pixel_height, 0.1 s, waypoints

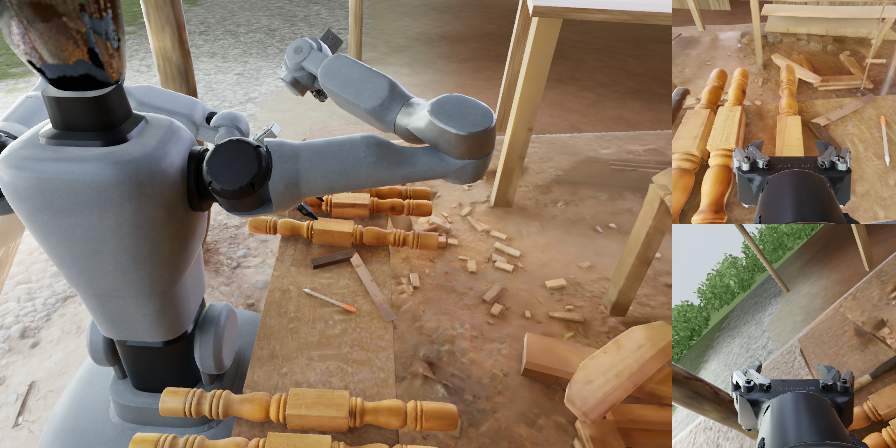R -81 420 1177, -11 45 89, 77 60 -21, 87. L -44 686 1001, 71 69 -11, -16 0 -99, 83. Camera 781, 0 59 81, 100 0 0

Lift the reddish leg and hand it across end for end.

R305084360500499500501 L325218070500500500499
